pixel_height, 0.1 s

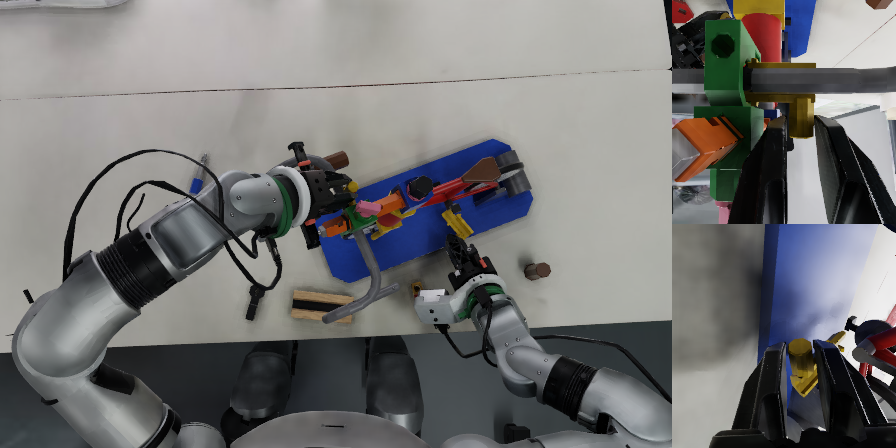R 163 824 93, -22 66 72, -42 -73 54, 13. L 6 644 137, 66 71 26, -36 -1 93, 12. Camera 862, -1 99 15, 100 1 0

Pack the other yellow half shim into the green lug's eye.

R457250054499500501487 L348189217500500500488
